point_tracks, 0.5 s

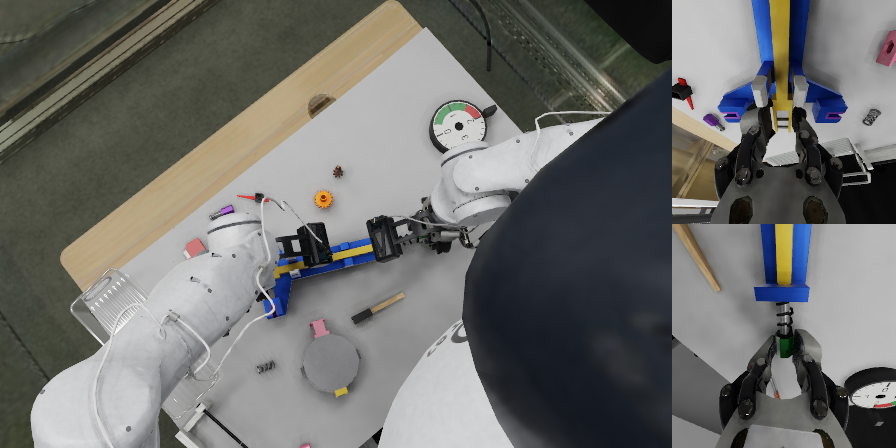R 153 19 1067, -16 31 94, -24 -93 26, 23. L -125 86 1052, 1 18 98, 24 95 -18, 25. Camera 1082, 0 -18 -98
0: (447.1, 212.7, 0.954)
1: (428.0, 247.1, 1.061)
2: (420.9, 223.5, 1.072)
10: (252.3, 266.8, 0.934)
11: (265.4, 287.4, 1.048)
12: (259.6, 261.8, 1.056)

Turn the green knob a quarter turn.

0: (437.5, 187.0, 0.974)
1: (425.7, 238.4, 1.061)
2: (422.3, 229.4, 1.073)
10: (252.2, 266.6, 0.934)
11: (263.6, 280.2, 1.050)
12: (261.1, 268.8, 1.054)
